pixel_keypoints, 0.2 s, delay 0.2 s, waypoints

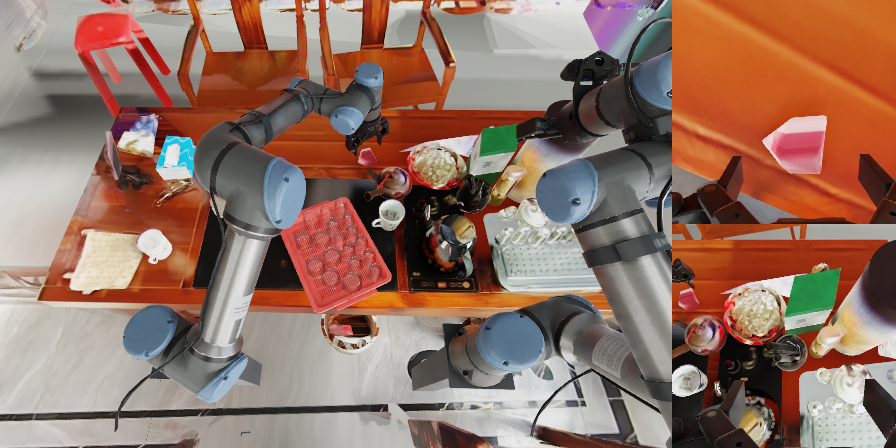R 429 -180 737, 2 -1 100, 100 0 -2, 87. L 106 -255 1202, 6 45 89, 89 -43 16, 88. Camera 1745, -2 -48 -88

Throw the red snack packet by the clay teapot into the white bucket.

L531354505542382504518399505
